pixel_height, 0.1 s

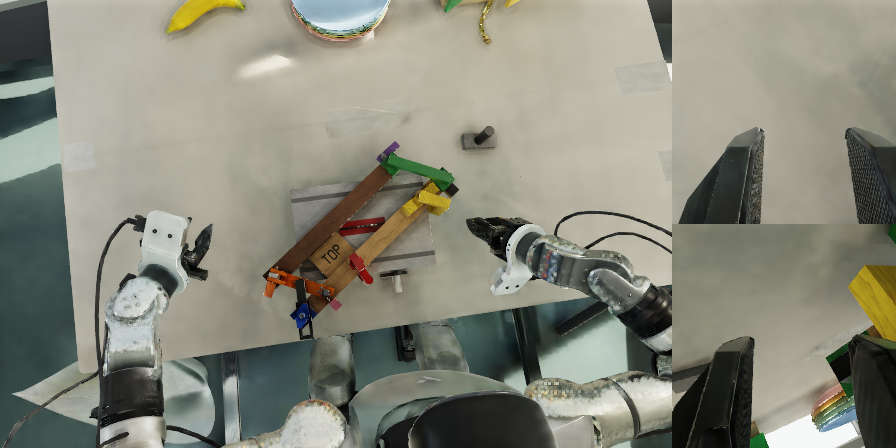R 241 743 123, -39 80 46, -92 -39 -10, 33. L -202 664 101, 23 65 73, 95 0 -30, 28. Camera 833, 0 99 16, 100 0 0

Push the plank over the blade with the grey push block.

R496199090500504488501 L199227170500500500501
